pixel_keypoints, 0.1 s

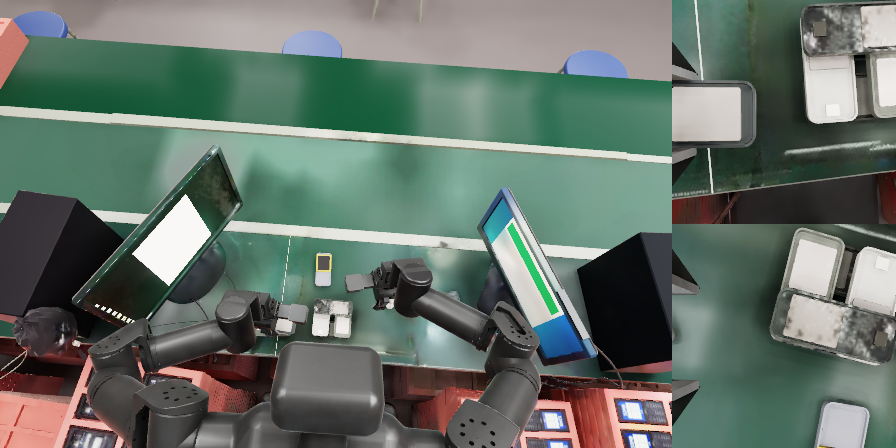R 118 220 1275, -20 44 88, -16 -90 41, 64. L -179 294 1230, 14 44 88, -15 89 -42, 50. Camera 1314, 2 -42 -91

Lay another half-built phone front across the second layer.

R557585504549625503541583505 L441633497450660501453635495
